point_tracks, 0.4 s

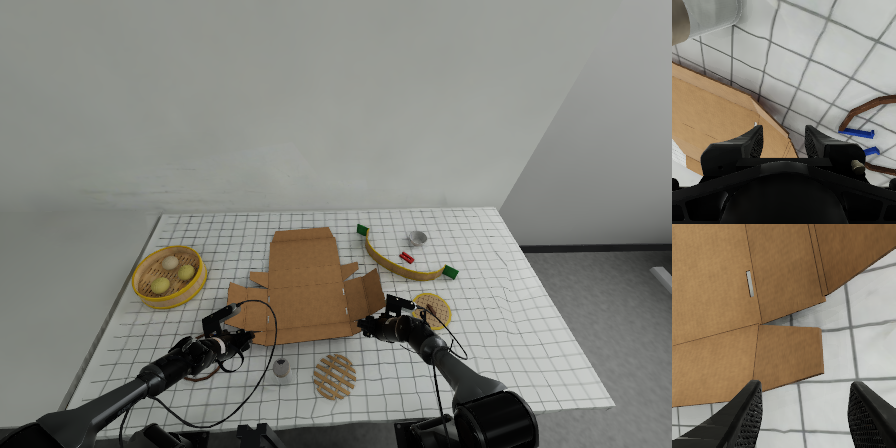R 105 307 865, -32 31 90, 92 31 22, 45. L -267 335 829, 17 27 95, -89 46 3, 43. Camera 910, 2 -68 -73
0: (391.7, 329.1, 0.757)
1: (361.7, 325.9, 0.858)
2: (381.5, 331.1, 0.872)
10: (217.3, 348.7, 0.715)
11: (231.1, 348.0, 0.830)
12: (250.9, 338.0, 0.828)

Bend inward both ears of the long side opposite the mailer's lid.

0: (391.7, 328.2, 0.760)
1: (362.0, 325.1, 0.860)
2: (381.6, 330.3, 0.874)
10: (217.3, 348.7, 0.715)
11: (231.1, 348.0, 0.830)
12: (250.9, 337.9, 0.828)
